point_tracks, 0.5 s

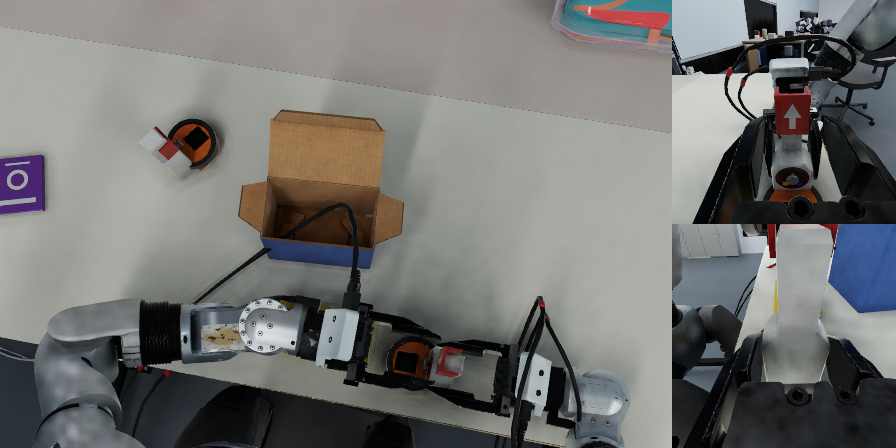R 120 161 845, -96 -16 21, 21 -94 26, 42. L 92 137 775, 98 18 -5, -19 96 -22, 39. Camera 899, 0 -25 -97
0: (553.2, 389.7, 0.820)
1: (438.1, 395.6, 0.837)
2: (447.8, 340.5, 0.853)
10: (311.4, 335.7, 0.782)
11: (421.3, 387.2, 0.769)
12: (430.9, 329.5, 0.782)

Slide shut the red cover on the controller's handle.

0: (553.6, 391.5, 0.822)
1: (440.0, 392.1, 0.842)
2: (447.0, 350.0, 0.855)
10: (328.6, 337.4, 0.782)
11: (439.8, 382.9, 0.771)
12: (447.0, 337.1, 0.782)
